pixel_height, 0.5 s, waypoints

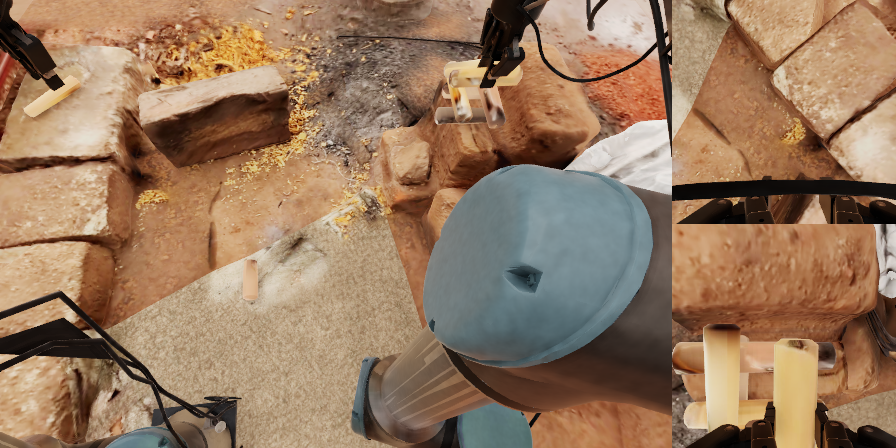R 304 394 529, 8 100 0, 2 0 -100, 32. L -496 410 493, 0 100 0, -85 0 53, 42. Camera 841, 4 89 46, 100 -5 0

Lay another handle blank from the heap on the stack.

R490075443500499501468 L046077431
